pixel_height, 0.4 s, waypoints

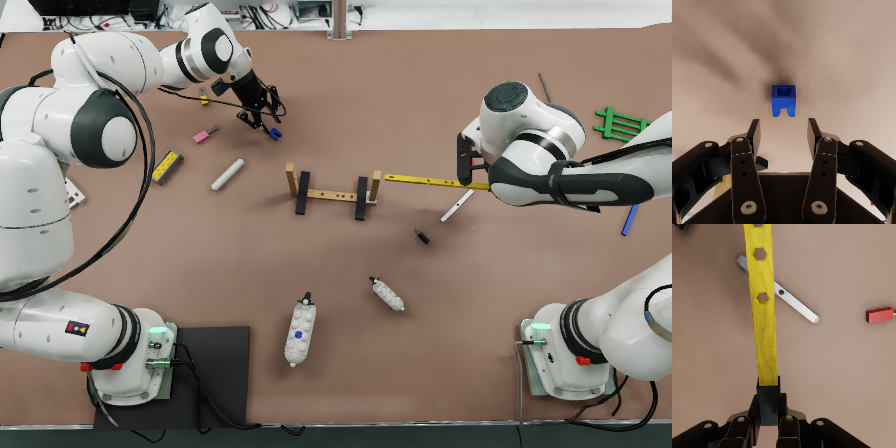R 405 900 427, 33 94 -4, 11 1 99, 18. L -190 1005 675, 38 87 -32, 65 0 76, 46. Camera 1055, 0 94 34, 100 0 0

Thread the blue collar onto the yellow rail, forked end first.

R499187154500500500482 L271125052500500500500
